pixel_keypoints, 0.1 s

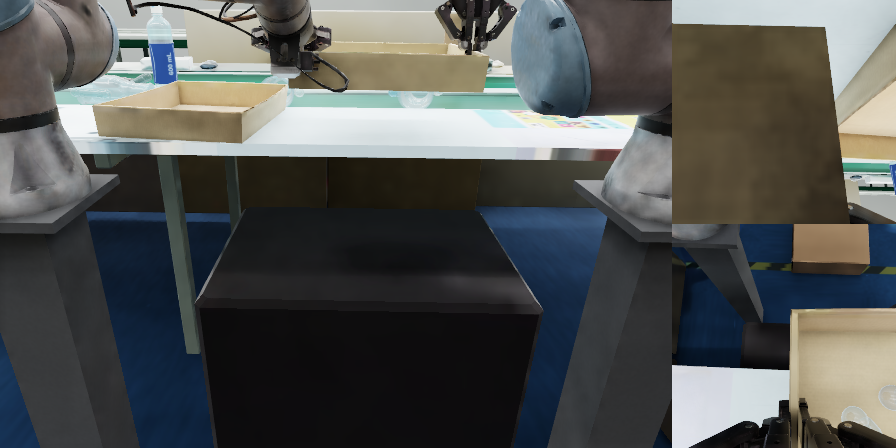R 227 -276 804, -1 97 26, -100 -1 -1, 9. L -70 -299 845, 2 1 100, -100 -1 2, 10. Camera 217, 1 -91 -41

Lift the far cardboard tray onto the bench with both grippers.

R637152528638264527626264527 L454215533457256528468256528
